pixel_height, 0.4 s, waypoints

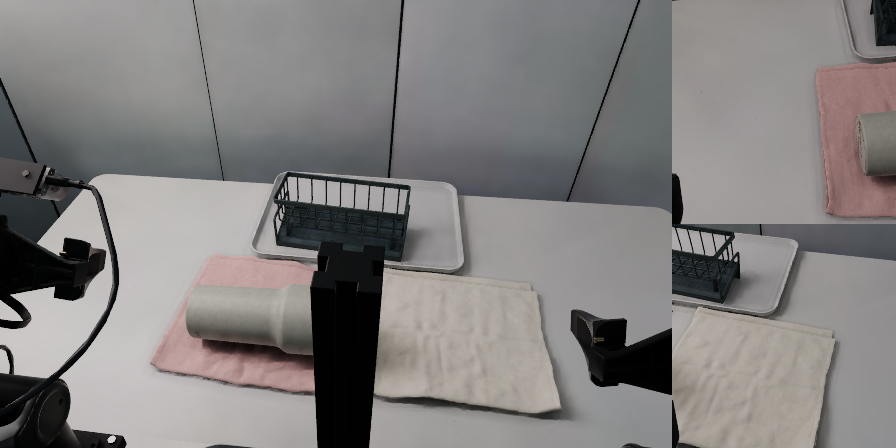R 271 350 297, -7 47 88, 100 -1 9, 100. L -298 348 386, 9 60 80, 98 7 -16, 100. Camera 614, 0 63 78, 100 0 0

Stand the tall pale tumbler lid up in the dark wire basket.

R638306275505497500500 L105229263474547529500
